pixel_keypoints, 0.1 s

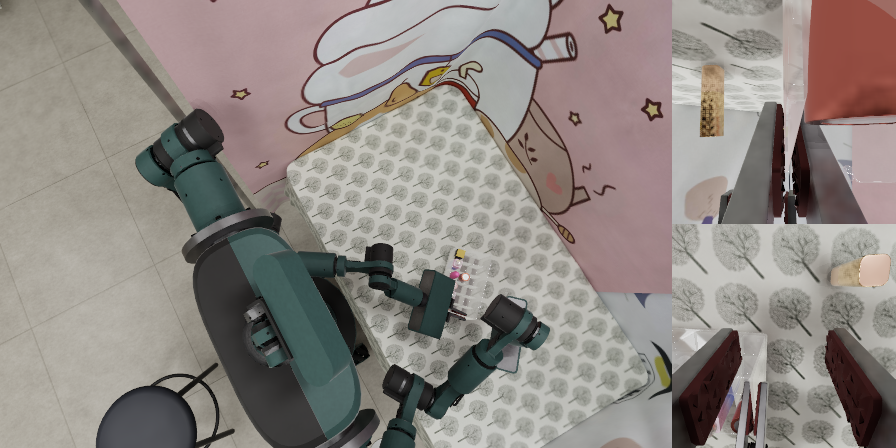R 380 264 995, 9 24 97, -24 95 -21, 38. L 322 237 1060, 80 37 46, 31 -93 20, 2. Camera 1160, 0 -22 -98

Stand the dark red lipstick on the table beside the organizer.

R661619515648608513644638515 L591616502624631502623640504
